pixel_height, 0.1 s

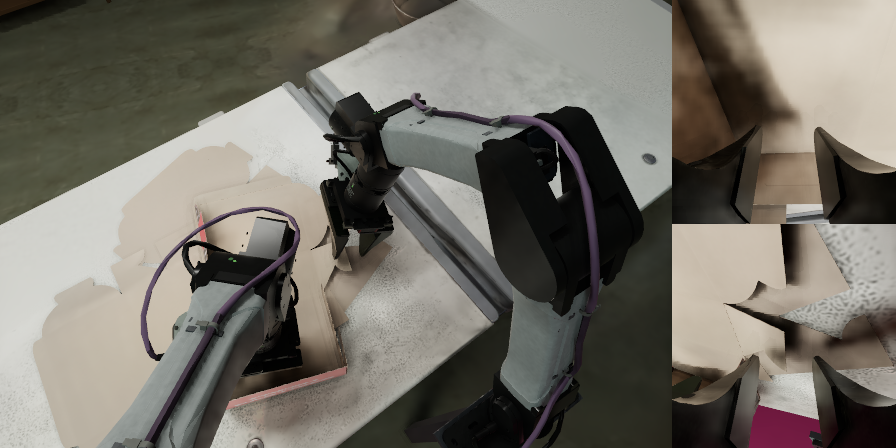R 21 652 293, -30 95 -12, 92 32 22, 44. L -75 641 136, -13 99 -3, -19 0 98, 43. Camera 685, 0 89 46, 100 0 0

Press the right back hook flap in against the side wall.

R344245044503498507499 L280353025495500506500
